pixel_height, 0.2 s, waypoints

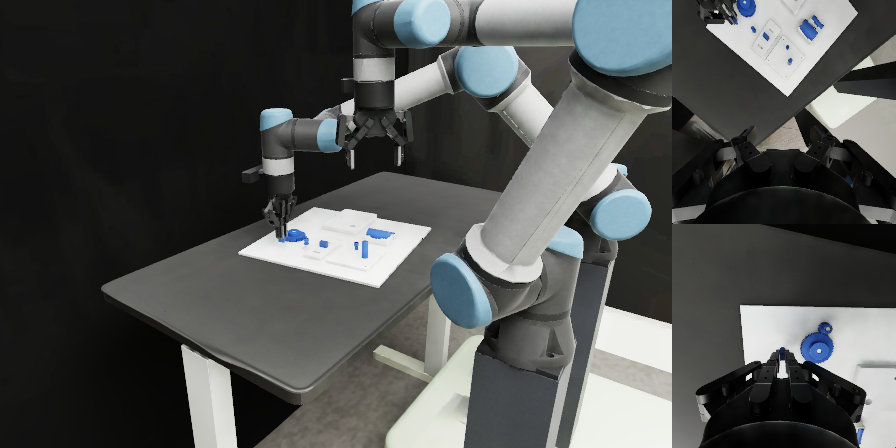R -140 475 1166, 1 100 0, 45 0 89, 9. L 74 239 931, 3 100 -3, 98 -2 22, 85. Camera 527, 0 37 93, 100 0 0

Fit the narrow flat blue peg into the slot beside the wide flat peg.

R292230062500501500491 L375164288
